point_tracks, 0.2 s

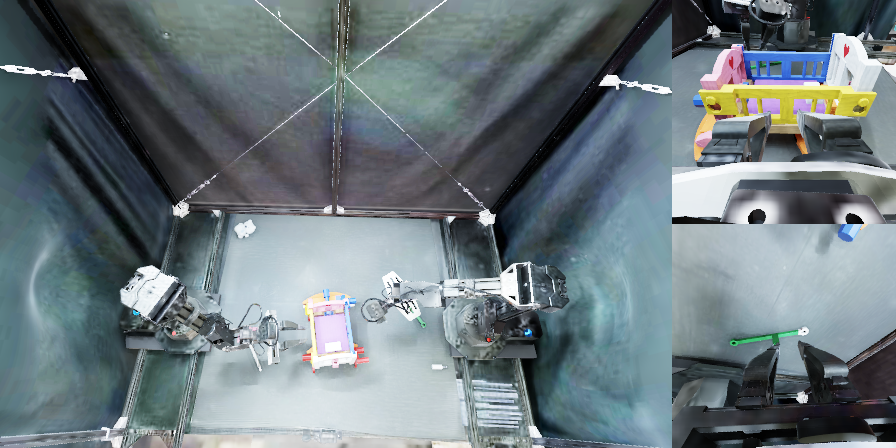R 208 239 1169, 6 28 96, -50 -82 27, 26. L -99 333 1081, 95 2 31, 14 87 -47, 26. Camera 1215, 2 -47 -88
0: (404.0, 293.8, 1.054)
1: (403.3, 303.3, 1.163)
2: (395.7, 291.0, 1.175)
10: (262.9, 337.2, 1.044)
11: (303.8, 341.9, 1.070)
12: (302.4, 326.4, 1.092)

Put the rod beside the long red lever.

0: (406.2, 293.5, 1.049)
1: (411.1, 304.7, 1.152)
2: (402.1, 292.8, 1.169)
10: (262.9, 337.3, 1.044)
11: (303.8, 341.9, 1.070)
12: (302.4, 326.5, 1.091)
